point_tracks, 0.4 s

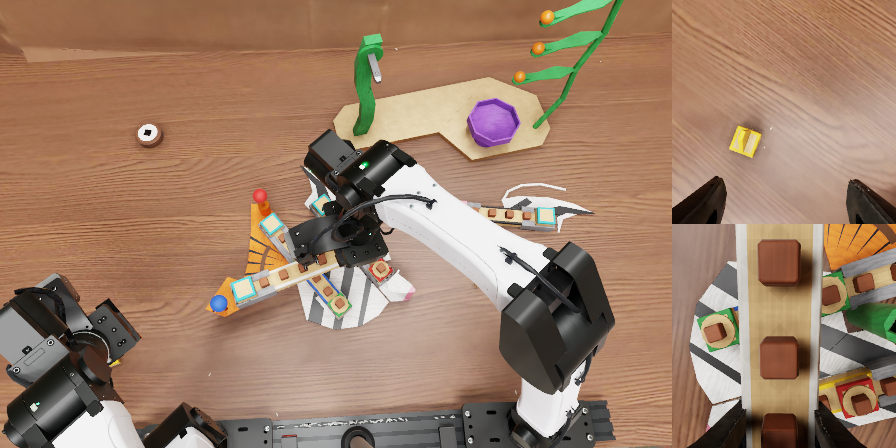R 10 46 794, -20 45 87, -38 -86 35, 31. L -336 151 698, -31 -5 95, 78 -59 22, 60. Camera 888, 0 -34 -94
0: (360.7, 218.5, 0.690)
1: (348.7, 267.3, 0.785)
2: (336.5, 239.1, 0.803)
10: (80.7, 358.2, 0.585)
11: (120.4, 313.8, 0.707)
12: (70.1, 350.0, 0.690)

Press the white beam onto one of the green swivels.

0: (350.9, 184.7, 0.709)
1: (339.0, 230.0, 0.809)
2: (331.4, 221.0, 0.814)
10: (78.5, 356.5, 0.582)
11: (119.9, 311.6, 0.705)
12: (69.3, 347.3, 0.688)
